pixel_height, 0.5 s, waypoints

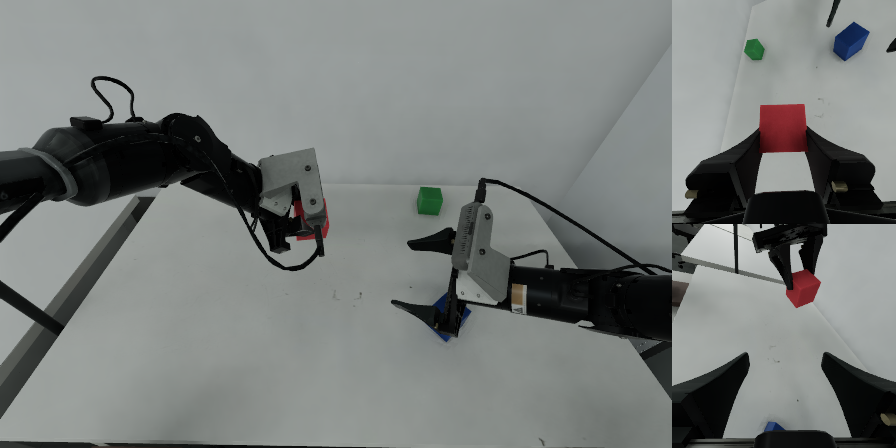R 116 361 267, -78 42 46, 33 -34 88, 94. L -50 324 350, 48 77 41, 17 38 -91, 48. Camera 506, 1 70 72, 100 -1 0

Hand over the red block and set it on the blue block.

R388262152507475498500 L337251169501535509457
